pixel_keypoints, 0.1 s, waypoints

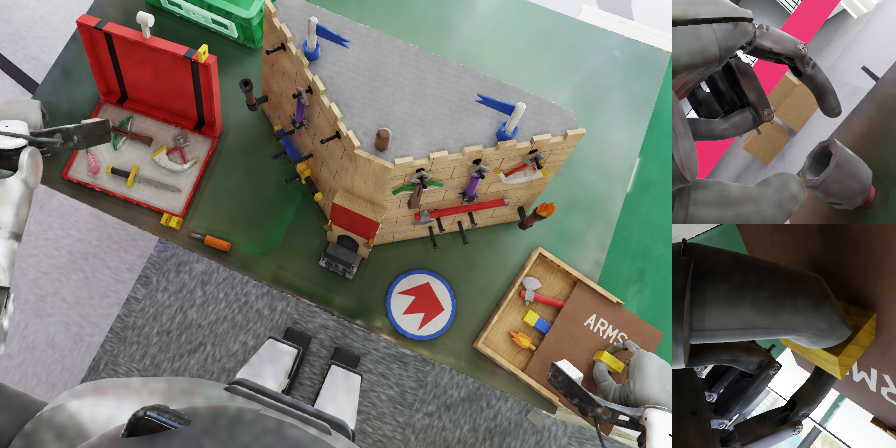R 476 239 901, 0 23 97, 57 -80 19, 17, tips 97 102 120, 79 144 118, 44 105 59, 26 112 67, 5 111 69. L -554 -172 978, -32 32 89, 26 94 -24, 46, tips 47 -94 137, 37 -171 131, 12 -108 69, -7 -113 76, -29 -111 74. Camera 974, 0 -24 -97

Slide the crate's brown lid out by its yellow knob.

R822718498777723499783708496t500500500 L198320505214394504209345505t500500500i500501500
